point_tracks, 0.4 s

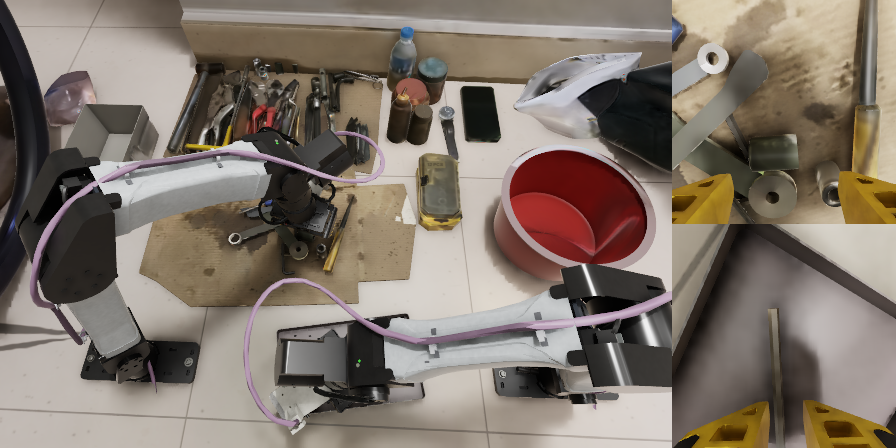R -23 253 648, -27 42 87, -58 -79 20, 17. L -53 -2 736, 9 30 95, 95 27 -18, 53. Camera 722, -2 -46 -89
0: (343.0, 367.2, 0.544)
1: (329.0, 383.7, 0.645)
2: (316.2, 364.5, 0.652)
10: (296.3, 200.2, 0.622)
11: (326.1, 227.9, 0.730)
12: (290.5, 217.6, 0.743)

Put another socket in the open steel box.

0: (343.8, 362.8, 0.507)
1: (328.8, 381.3, 0.607)
2: (315.0, 360.5, 0.615)
10: (297.8, 204.7, 0.653)
11: (323.5, 236.4, 0.757)
12: (288.1, 227.4, 0.768)
